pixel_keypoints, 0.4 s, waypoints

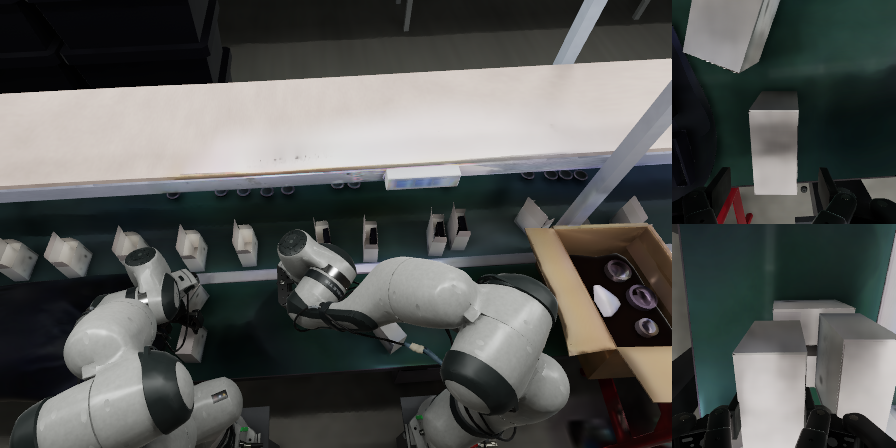R -30 222 1153, 18 52 84, -11 -83 54, 49. L -449 314 1166, 1 68 73, 100 2 -3, 76. Camera 1272, -2 -55 -83

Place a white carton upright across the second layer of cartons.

R480590498490629501488600497 L337628505364661505335659504
